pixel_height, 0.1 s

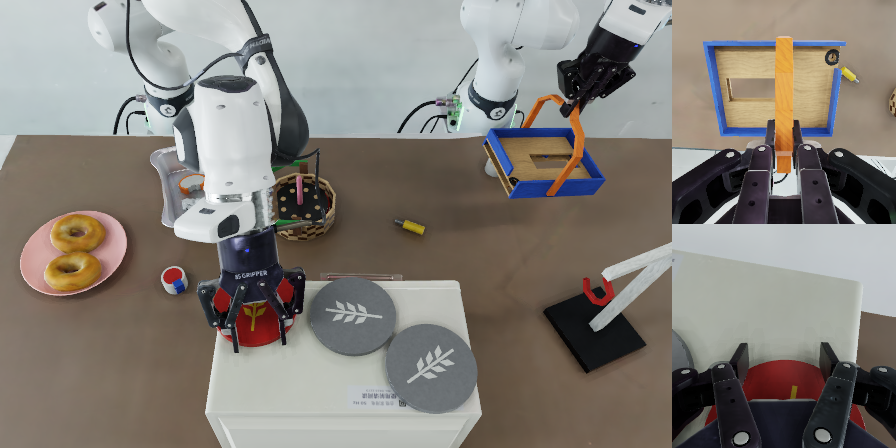R -84 672 296, 10 80 -59, -98 -2 -19, 60. L 410 573 673, -13 99 -2, -97 -13 -19, 15. Camera 887, 2 80 59, 100 -3 0

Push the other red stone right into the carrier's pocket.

R257327207502502499499 L572108314500500500485
